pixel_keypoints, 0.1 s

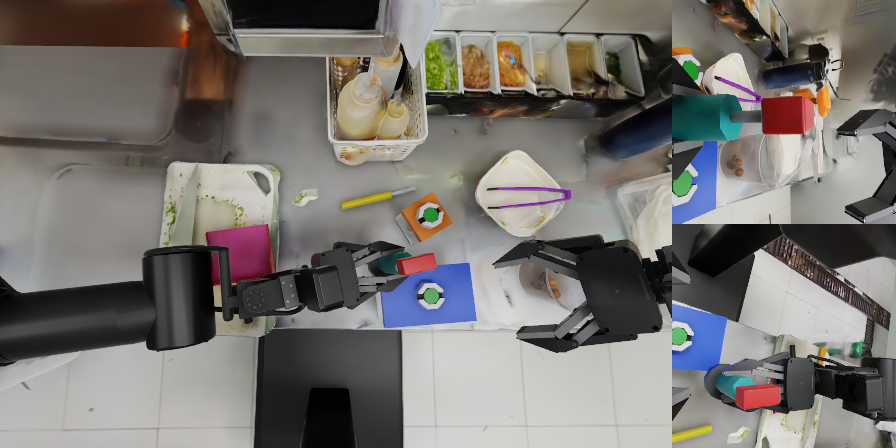R 205 86 384, -69 28 67, -25 -96 13, 75. L 89 59 498, 94 -17 31, 20 98 -8, 30. Camera 707, 1 -14 -99

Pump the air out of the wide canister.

R810585501689673499661548501 L488586498567577491561539490
